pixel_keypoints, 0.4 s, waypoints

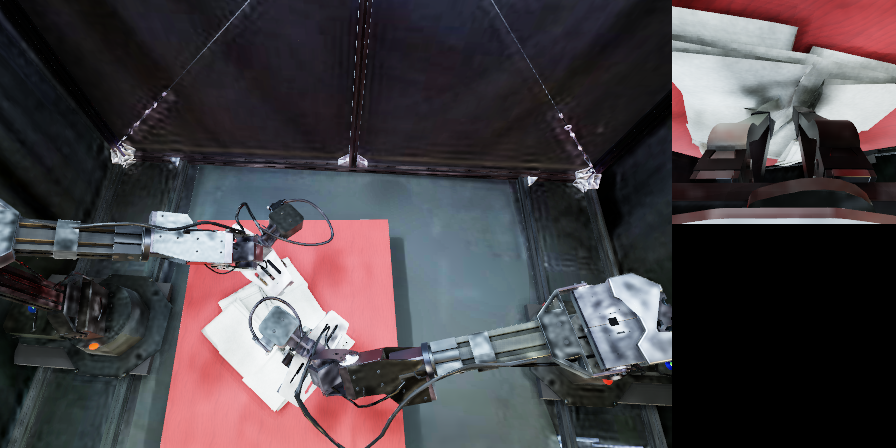R -78 223 713, -47 9 88, -55 75 -37, 14. L -124 86 786, 22 22 95, -72 -63 30, 11. Camera 848, 1 -45 -89

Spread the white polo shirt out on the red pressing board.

R495710486474674491466685500 L439538503459551499465562502
